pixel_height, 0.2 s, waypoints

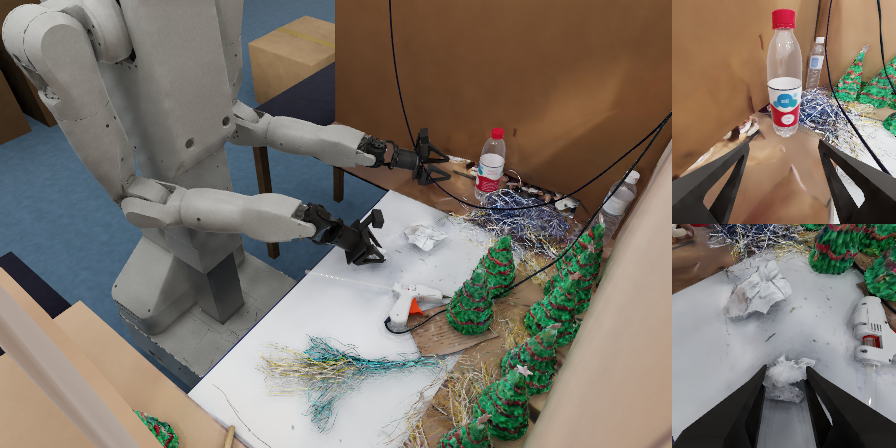R 110 906 827, 78 62 11, 14 0 -99, 41. L 315 836 1095, 98 15 -14, -14 0 -99, 83. Base. Camera 930, 0 70 72, 100 0 0

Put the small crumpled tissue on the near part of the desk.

R380252021501500499495 L446168094500500500501 B500500500
